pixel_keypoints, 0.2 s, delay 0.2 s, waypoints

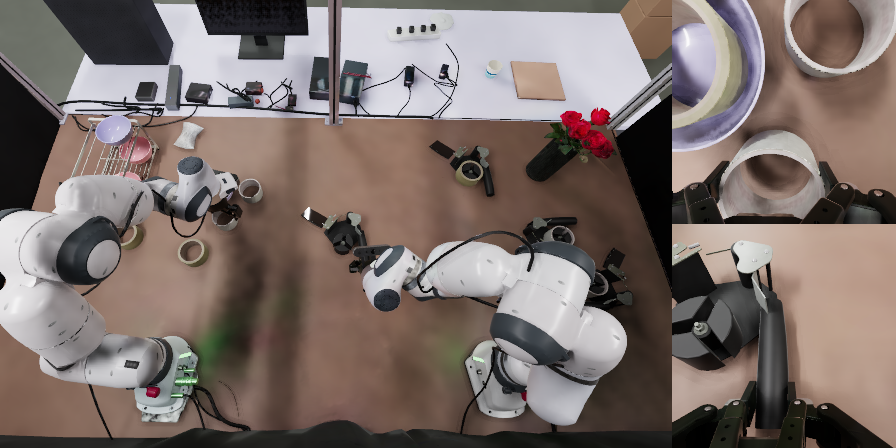R 107 129 1199, -7 -20 98, 100 -8 5, 32. L -412 -31 1243, -1 38 92, 97 21 -7, 83. Camera 1182, 1 -38 -92

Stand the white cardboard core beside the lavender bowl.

R535570500526553501532553500 L380468497398492499382486496
